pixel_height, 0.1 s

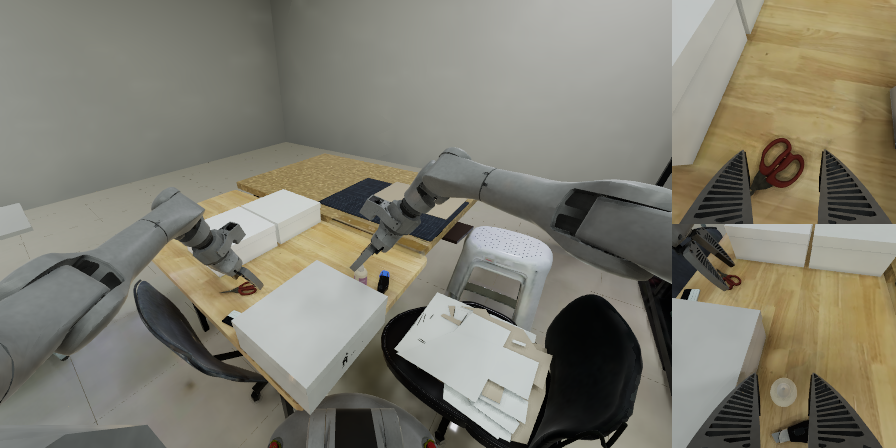R 62 508 660, -46 85 26, 49 0 87, 66. L -299 592 670, 20 91 37, 88 0 -47, 95. Base. Camera 628, -1 50 87, 100 2 0

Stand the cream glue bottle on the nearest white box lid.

R360261115500500500501 L248281034500500500499 B500500500
